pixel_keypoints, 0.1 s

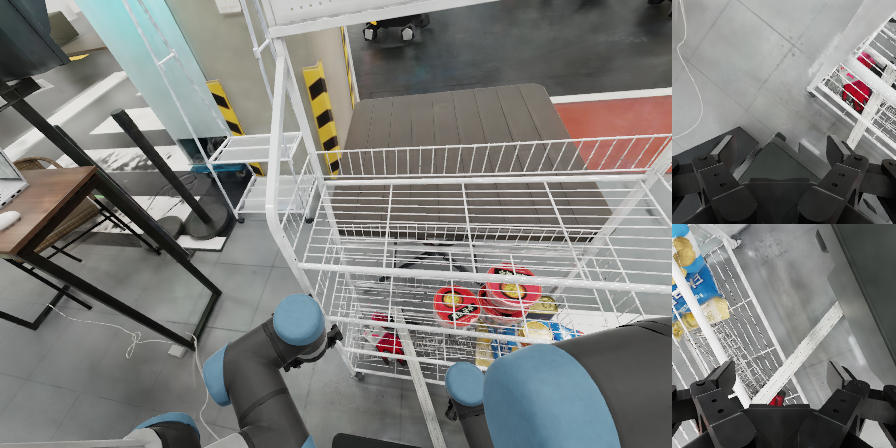R 340 462 778, 31 54 78, -56 77 -32, 80. L -51 308 679, 2 57 82, 87 -41 26, 80. Camera 1400, -19 -63 -75

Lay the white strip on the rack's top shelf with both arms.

R620749529628728524610782526 L477680519498680518463715513
